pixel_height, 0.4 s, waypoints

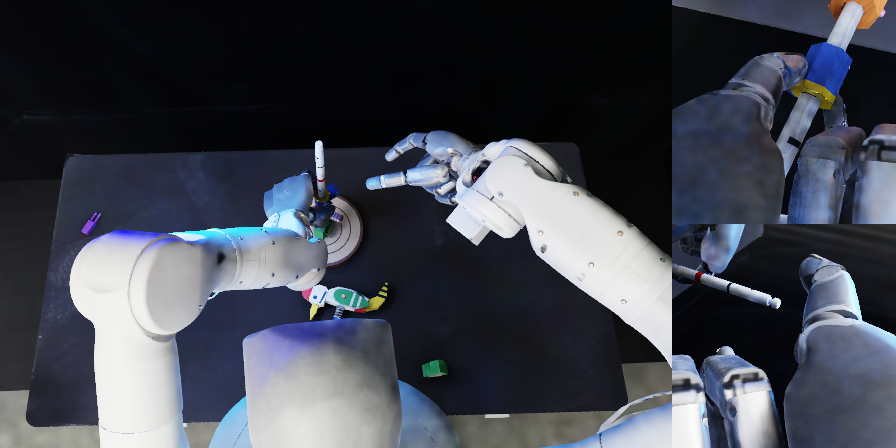R 69 804 388, -79 61 -8, -37 -57 -73, 78, tips -58 -51 203, -58 -144 203, -26 -75 100, -5 -78 94, 13 -85 83. L -35 1043 459, 37 87 32, -62 -3 79, 24, tips -42 80 195, -43 115 197, -25 76 99, -4 79 94, 15 84 84. Camera 1231, -1 93 36, 100 1 0

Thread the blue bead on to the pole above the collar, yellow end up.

R386176427500500500502t500499500i500500500m500500500l500500500 L322199182500498500476t500500500i500500500
